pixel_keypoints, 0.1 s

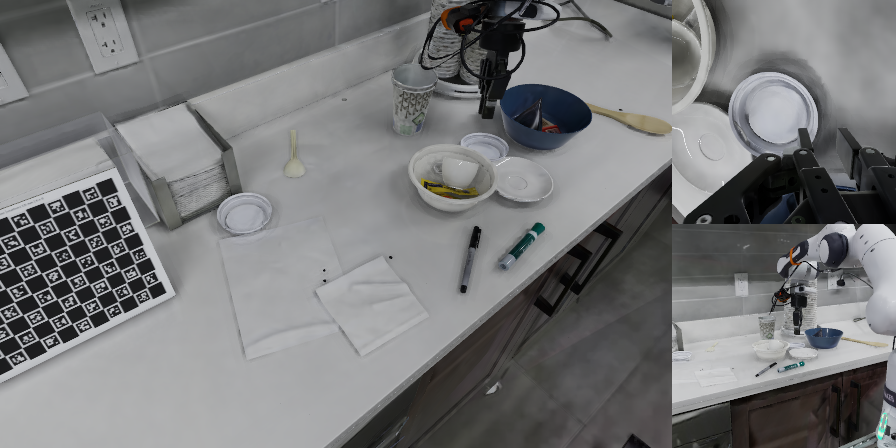R 297 -225 908, -4 87 49, 6 -49 87, 26. Camera 579, 1 -68 -74

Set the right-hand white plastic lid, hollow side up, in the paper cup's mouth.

R659251514649348514645341509
